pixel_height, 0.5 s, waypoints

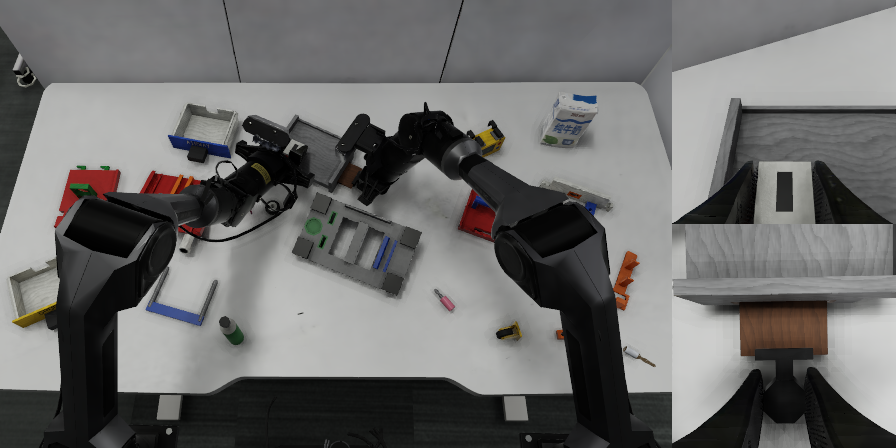R 54 822 476, -34 93 18, 47 0 88, 21. L -77 795 528, 41 50 76, 88 1 -48, 28. Camera 840, 0 90 43, 100 0 0

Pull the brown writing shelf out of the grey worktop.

R376185016499500500479 L294148045500500500472
